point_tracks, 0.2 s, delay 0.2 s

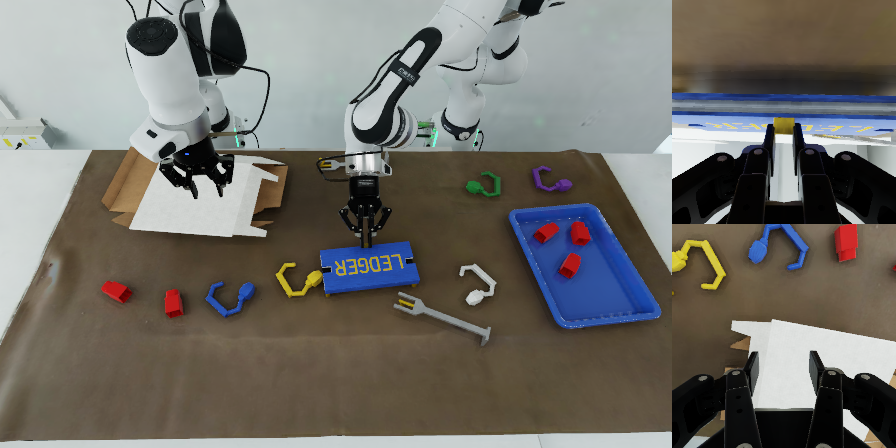R -268 -67 829, -3 58 81, -99 7 -9, 49. L 74 46 973, 3 100 -1, 100 -3 9, 16. Camera 876, 2 -58 -82
0: (192.9, 149.7, 0.732)
1: (224.7, 190.9, 0.832)
2: (191.2, 193.0, 0.826)
10: (364.3, 194.1, 0.975)
11: (373.2, 242.6, 0.975)
12: (358.6, 243.2, 0.972)

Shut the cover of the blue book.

0: (192.9, 149.8, 0.732)
1: (224.7, 190.9, 0.832)
2: (191.3, 193.0, 0.826)
10: (369.7, 190.4, 0.978)
11: (374.6, 239.0, 0.978)
12: (366.5, 239.2, 0.977)
